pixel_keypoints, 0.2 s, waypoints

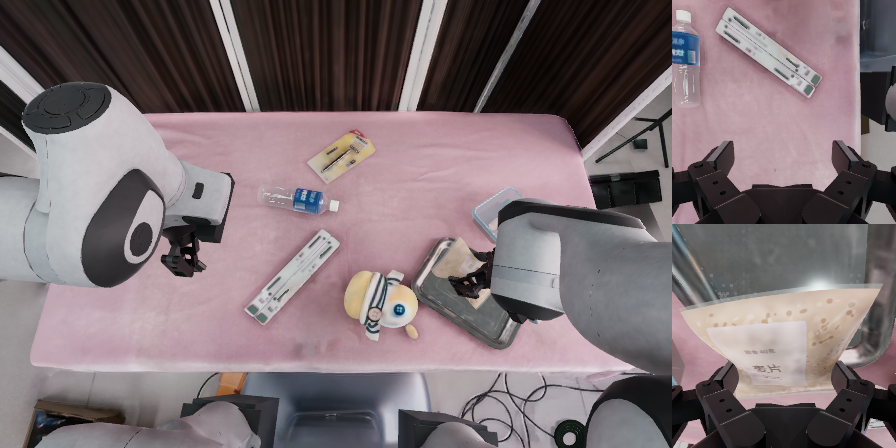R 300 103 830, -31 0 95, -77 59 -25, 80. L -218 28 601, 2 39 92, -10 92 -39, 85. Camera 873, -1 -40 -92

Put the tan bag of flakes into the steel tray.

R678601493644572486627598497
